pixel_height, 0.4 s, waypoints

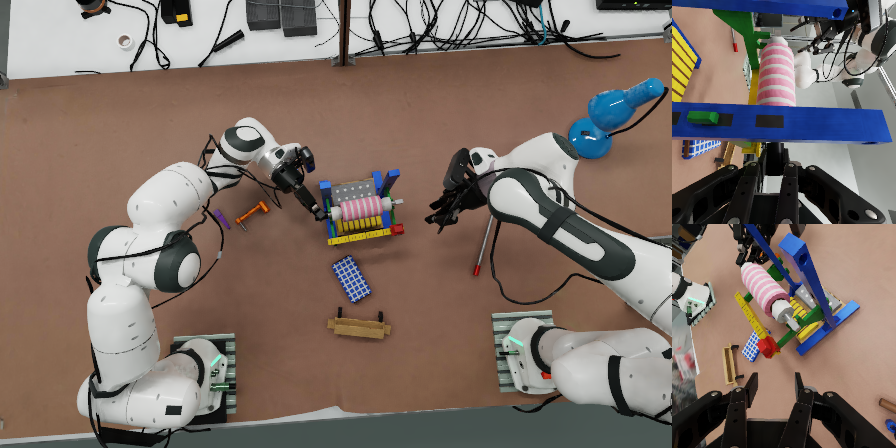R 254 951 164, -52 82 -22, 40 46 79, 49. L -44 999 166, 65 -5 -75, -1 -100 5, 23. Camera 1203, 0 99 14, 100 0 0

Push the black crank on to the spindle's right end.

R432213252500500500499 L321215190502500500477
